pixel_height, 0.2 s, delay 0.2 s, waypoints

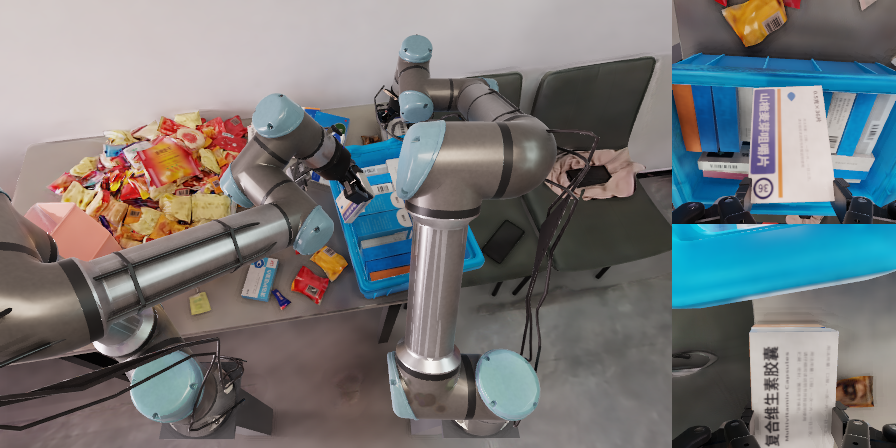R 164 920 871, -4 99 15, -100 -3 -7, 61. L 45 739 526, 51 85 15, -28 0 96, 66. Camera 993, -2 87 50, 100 2 0

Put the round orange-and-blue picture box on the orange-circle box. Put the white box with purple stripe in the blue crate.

R396130057500500500499 L370187238500500500499
